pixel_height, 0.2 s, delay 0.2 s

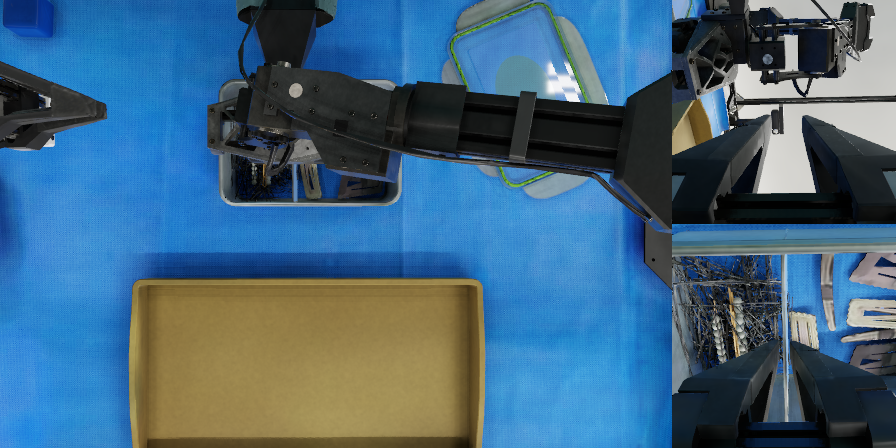R -34 648 88, 0 100 -1, 100 0 0, 2. L -189 472 93, 100 0 2, 0 -100 0, 18. Camera 699, 2 100 0, 100 -2 0

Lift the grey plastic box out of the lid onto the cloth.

R289141051501500502518 L087106228500500500501
